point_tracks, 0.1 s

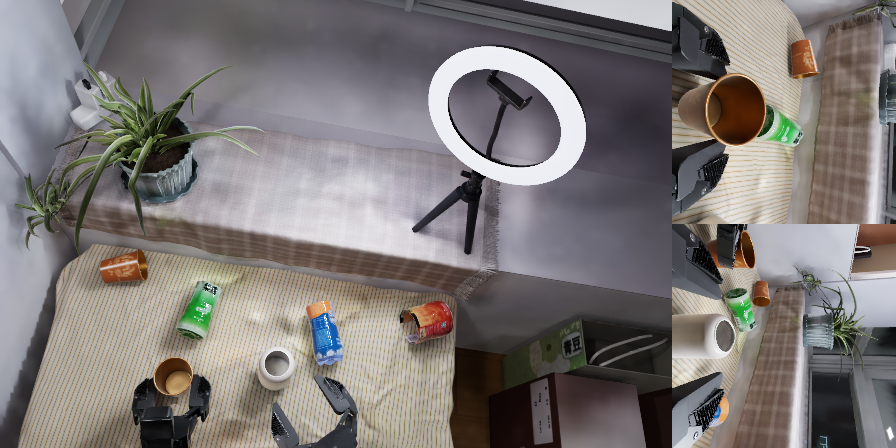R -82 309 972, -57 -73 38, 82 -45 36, 82. L -319 305 1013, -13 -54 83, 99 0 16, 65. Camera 1144, 15 -45 -88
0: (328.2, 441.5, 0.926)
1: (269.8, 400.8, 0.953)
2: (315.2, 370.8, 0.990)
10: (167.5, 429.7, 0.913)
11: (198.1, 375.8, 1.019)
12: (153.7, 377.8, 1.006)

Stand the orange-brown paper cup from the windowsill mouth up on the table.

10: (167.7, 429.5, 0.915)
11: (197.8, 375.8, 1.021)
12: (154.6, 377.7, 1.007)
